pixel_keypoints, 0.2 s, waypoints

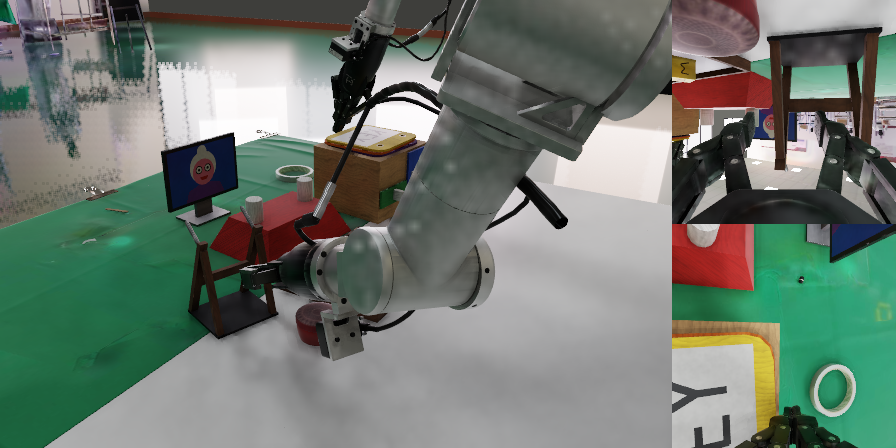R 8 -215 1334, -30 74 60, -71 -60 38, 0. L -99 64 876, -44 6 89, -87 20 -44, 57. Camera 501, 0 -91 -40

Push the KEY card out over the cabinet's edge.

R526282496512358496505351496 L464568500405577499457557501
